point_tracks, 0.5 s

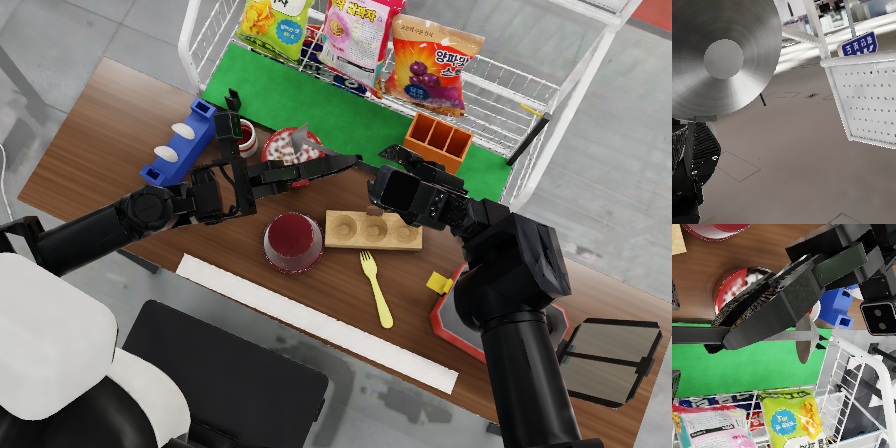R 66 -84 995, -47 -34 82, 37 -91 -17, 39. L 24 -101 1004, 95 -20 -24, -22 10 -97, 14. Camera 1249, 0 -24 -97
0: (422.2, 193.3, 0.897)
1: (370.7, 187.6, 1.000)
2: (385.1, 152.3, 0.989)
10: (280.7, 176.8, 1.033)
11: (349.1, 160.0, 0.988)
12: (353.4, 160.0, 1.021)

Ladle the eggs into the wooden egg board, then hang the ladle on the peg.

0: (418.6, 193.6, 0.906)
1: (372.2, 176.4, 1.005)
2: (377.0, 164.6, 1.002)
10: (280.7, 176.7, 1.033)
11: (350.0, 159.9, 0.994)
12: (352.6, 159.9, 1.014)
